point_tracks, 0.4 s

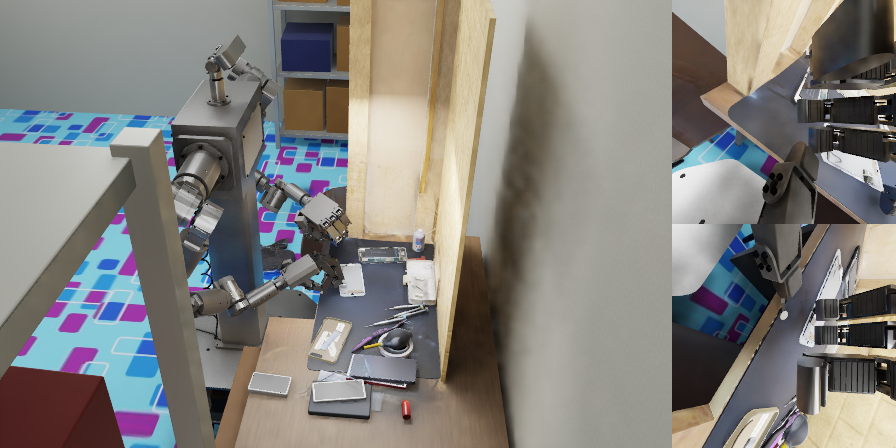R -30 188 1982, 55 62 56, -84 37 40, 28, tips -60 -71 133, -64 -105 129, -40 -122 128, -6 -90 64. L -5 62 2114, 22 78 58, 87 11 -48, 0, tips -58 100 108, -54 105 105, -24 109 102, -11 105 32. Camera 1291, 0 -83 -56
0: (304.2, 261.8, 1.915)
1: (332.8, 281.8, 1.972)
2: (320.0, 286.9, 1.992)
3: (-0.060, -0.071, 0.133)
4: (-0.064, -0.105, 0.129)
5: (-0.040, -0.122, 0.128)
6: (-0.006, -0.090, 0.064)
10: (326.2, 213.9, 2.044)
11: (337.1, 243.0, 2.109)
12: (331.8, 242.2, 2.118)
13: (-0.058, 0.100, 0.108)
14: (-0.054, 0.105, 0.105)
15: (-0.024, 0.109, 0.102)
16: (-0.011, 0.105, 0.032)

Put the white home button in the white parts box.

0: (304.3, 262.4, 1.912)
1: (332.9, 282.5, 1.969)
2: (319.9, 287.6, 1.989)
13: (-0.058, 0.099, 0.108)
15: (-0.024, 0.108, 0.101)
16: (-0.011, 0.105, 0.031)
